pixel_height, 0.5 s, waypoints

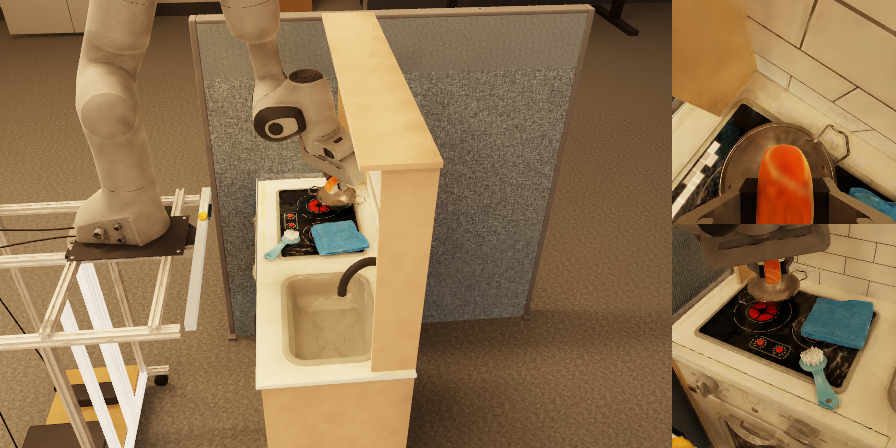R 3 774 1208, 23 97 6, 62 -10 -78, 29. Camera 843, 0 60 80, 100 0 0

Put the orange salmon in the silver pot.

R336194036500500500497
